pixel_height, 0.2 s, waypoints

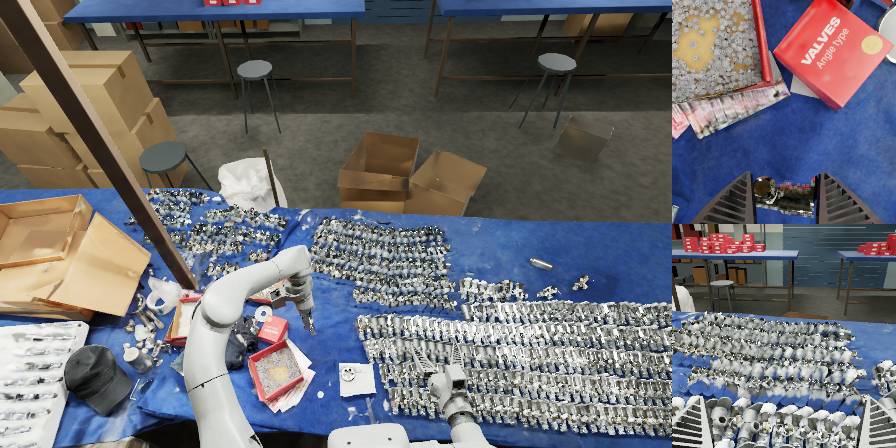R 271 1101 412, -6 36 93, 100 0 7, 119. L -142 1202 541, 1 99 -11, -33 11 94, 50. Camera 1301, -2 77 63, 100 3 0

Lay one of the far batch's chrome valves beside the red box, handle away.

L306323077497518499484
